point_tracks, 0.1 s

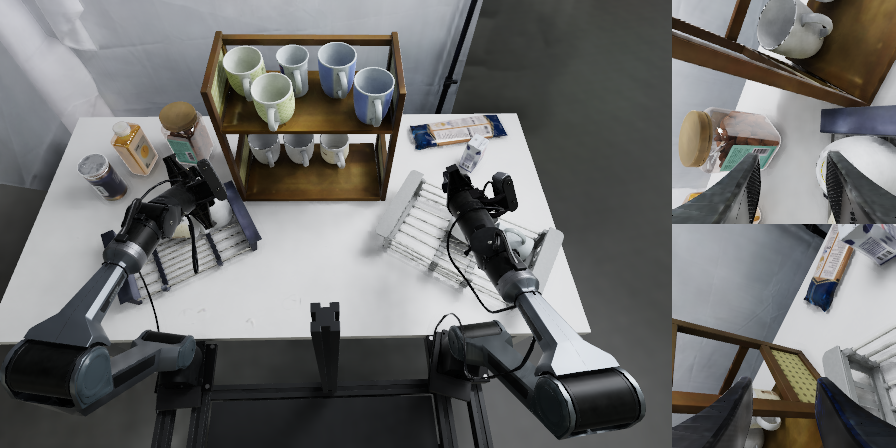R 248 -90 817, -5 -61 79, 42 71 57, 36. L -287 -91 839, 8 -39 92, 40 86 32, 37. Camera 900, 0 -49 -87
0: (471.4, 215.1, 0.722)
1: (449.4, 171.5, 0.801)
2: (456.0, 191.9, 0.833)
10: (180.1, 200.6, 0.729)
11: (211.5, 193.9, 0.849)
12: (198.2, 170.8, 0.830)

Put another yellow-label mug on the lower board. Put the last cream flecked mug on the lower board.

0: (482.3, 216.5, 0.722)
1: (458.7, 176.2, 0.808)
2: (460.5, 198.6, 0.838)
10: (176.7, 199.5, 0.733)
11: (201.3, 201.3, 0.856)
12: (191.5, 177.4, 0.842)
